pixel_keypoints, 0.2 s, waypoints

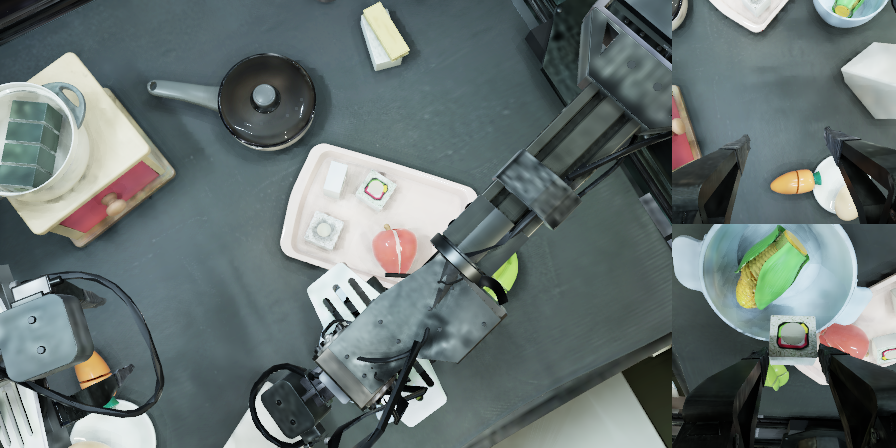R 60 105 615, 20 6 98, -59 -79 16, 36. L -207 103 534, 49 -7 87, 40 90 -16, 59. Camera 723, 0 -17 -98

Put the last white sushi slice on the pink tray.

R540669477558663486547638477 L141727500287731500258609500
